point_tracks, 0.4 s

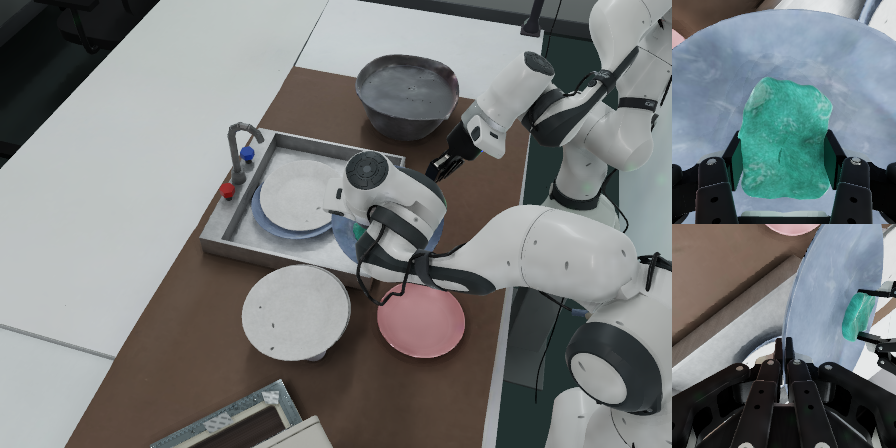R 198 -83 1281, -53 64 55, -58 20 -79, 4. L 82 7 1255, 10 27 96, -54 -79 27, 57. Camera 1192, 0 -63 -77
0: (461.6, 147.2, 1.215)
1: (428.7, 185.5, 1.290)
2: (423.7, 187.2, 1.271)
10: (371.9, 211.3, 1.140)
11: (364.0, 213.3, 1.266)
12: (384.0, 241.6, 1.245)

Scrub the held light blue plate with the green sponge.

0: (462.0, 147.0, 1.215)
1: (428.7, 185.5, 1.289)
2: (424.6, 186.9, 1.273)
10: (372.5, 216.7, 1.166)
11: (369.6, 224.3, 1.286)
12: (379.0, 237.7, 1.277)
